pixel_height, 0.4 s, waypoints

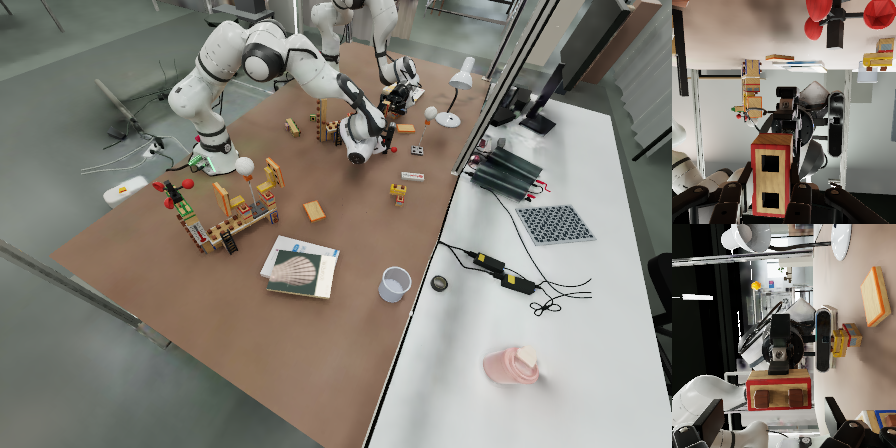R 256 674 1151, 40 -1 92, 0 100 1, 86. L 278 675 1203, -51 0 -86, 86 0 -51, 32. Camera 860, 5 80 60, 100 -6 0

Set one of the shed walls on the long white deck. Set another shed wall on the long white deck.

R384110184501501499499 L386108184500500500468
